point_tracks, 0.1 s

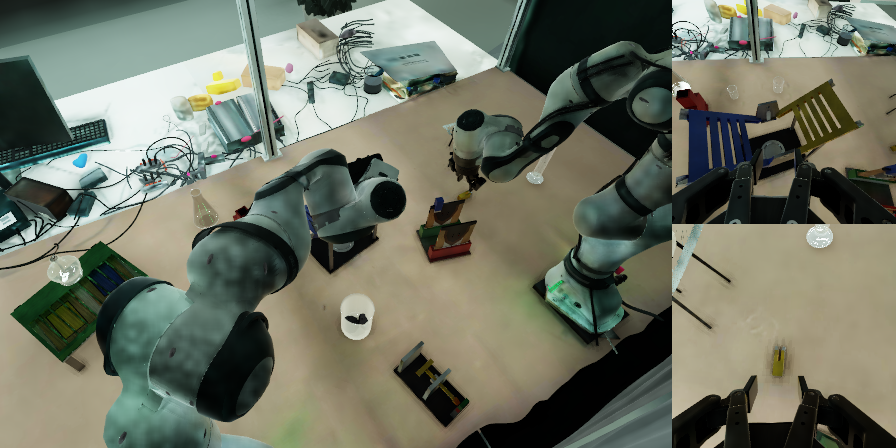R 439 -137 1416, 26 37 89, 59 67 -45, 50. L 50 -60 1094, -11 -4 99, 93 -35 9, 40. Camera 1154, 0 -60 -80
0: (466.6, 165.7, 1.309)
1: (458.5, 177.1, 1.432)
2: (473.7, 190.0, 1.400)
10: (363.2, 200.1, 0.975)
11: (365.7, 197.0, 1.097)
12: (344.2, 205.0, 1.092)

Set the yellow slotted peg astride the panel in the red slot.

0: (457.1, 170.4, 1.330)
1: (453.6, 180.9, 1.451)
2: (467.8, 193.9, 1.416)
10: (345.3, 202.4, 0.953)
11: (349.9, 201.8, 1.076)
12: (327.9, 209.5, 1.069)
